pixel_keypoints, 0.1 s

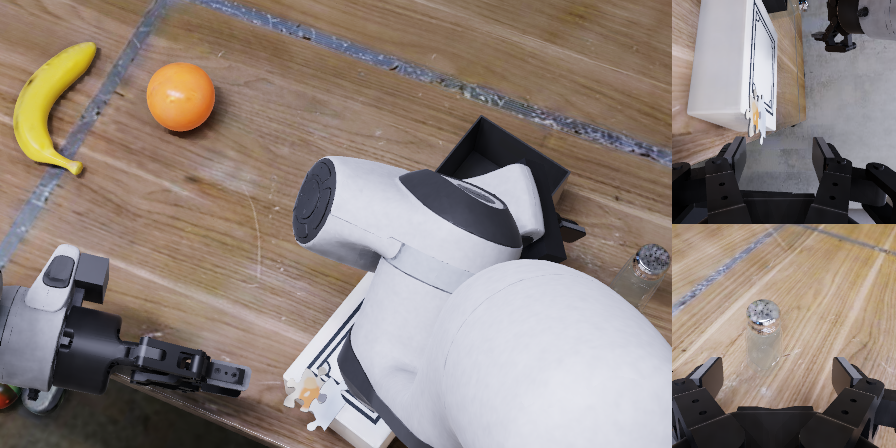R 237 48 999, 78 20 59, 12 88 -45, 78. L -100 145 967, 96 23 15, 21 -26 -94, 50. Camera 1046, 0 -42 -91

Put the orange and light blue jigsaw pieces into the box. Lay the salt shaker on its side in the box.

R667549528747496517772640520 L292733517423754516412780516
